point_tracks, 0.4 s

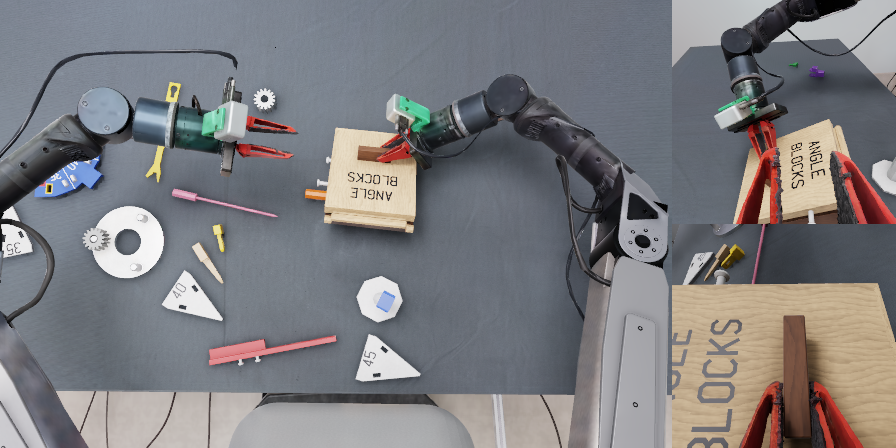R 89 -122 915, -79 28 54, 10 -82 57, 12. L -73 -113 728, 97 13 23, -11 99 -8, 27. Camera 995, -1 -11 -99
0: (449.0, 128.3, 0.849)
1: (386.4, 161.0, 0.906)
2: (387.2, 147.5, 0.924)
10: (195.9, 128.9, 0.701)
11: (282.1, 159.9, 0.726)
12: (286.1, 126.7, 0.730)

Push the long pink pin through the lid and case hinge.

0: (448.7, 132.4, 0.858)
1: (386.9, 161.6, 0.918)
2: (387.5, 153.1, 0.930)
10: (195.8, 128.8, 0.701)
11: (282.0, 160.0, 0.726)
12: (286.0, 126.6, 0.730)
